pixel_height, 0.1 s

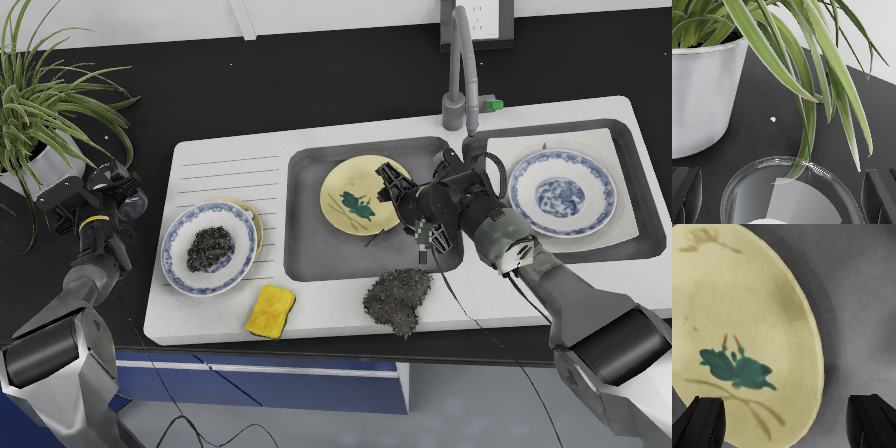R -23 785 459, -39 82 42, 55 57 -61, 49. L -540 726 537, -39 24 89, 89 -16 44, 66. Camera 855, -14 86 49, 99 16 0

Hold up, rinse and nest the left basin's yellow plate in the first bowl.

R396217049503501501501 L092180143504503509502
